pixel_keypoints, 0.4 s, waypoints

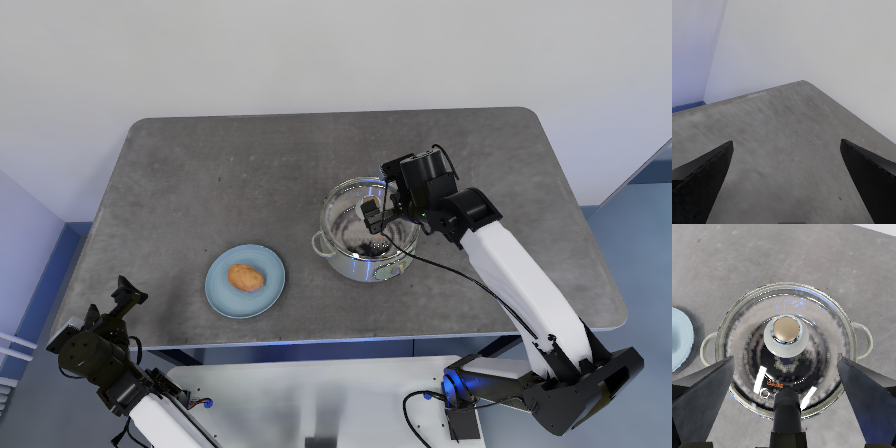R 106 -40 728, -28 -9 96, 90 -37 23, 84. L -471 146 755, -45 -61 65, 73 -67 -13, 88. Camera 867, -1 -52 -85

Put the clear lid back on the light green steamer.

R583473496529485496577455498 L278675501291580501258630500
